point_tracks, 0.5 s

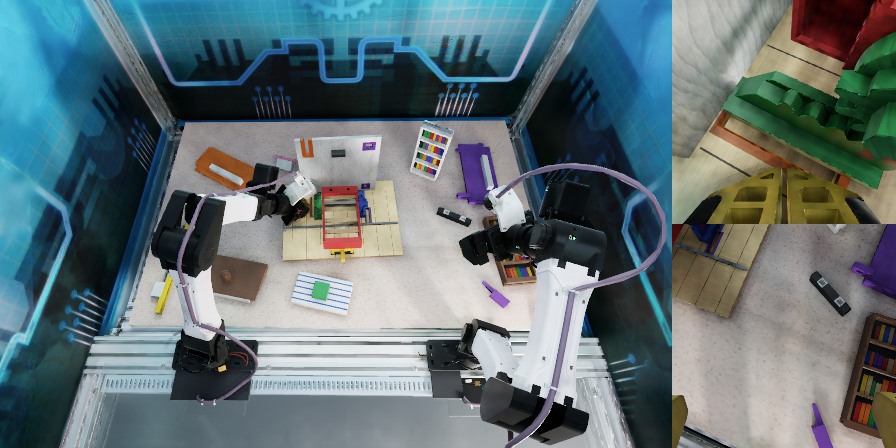R 315 23 767, -21 -6 97, 91 -37 18, 92. L -87 -49 1077, 62 3 78, 50 75 -43, 0. Camera 942, -2 -48 -88
0: (529.0, 241.1, 0.650)
1: (464.4, 245.3, 0.757)
2: (509.5, 225.1, 0.777)
10: (275.3, 204.5, 0.983)
11: (307.9, 209.8, 1.073)
12: (304.7, 204.8, 1.081)

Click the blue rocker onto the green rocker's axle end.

0: (529.0, 241.1, 0.651)
1: (464.1, 245.4, 0.757)
2: (509.7, 225.0, 0.778)
10: (280.4, 203.5, 0.984)
11: (312.5, 209.0, 1.073)
12: (309.3, 203.9, 1.082)
